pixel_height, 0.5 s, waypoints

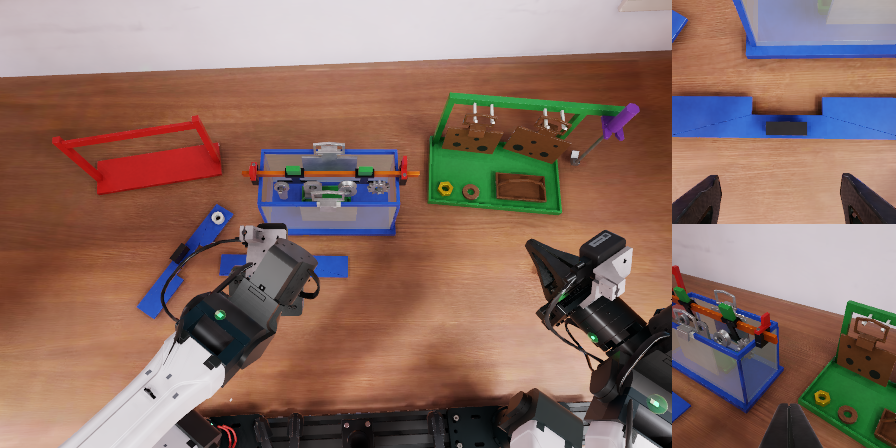R 259 545 172, -52 21 83, 85 0 53, 0. L -103 677 168, -2 85 52, 100 1 1, 56. Camera 797, 0 94 35, 100 0 0

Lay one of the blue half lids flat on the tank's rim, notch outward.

R534249252500500500500 L275284090496501500501
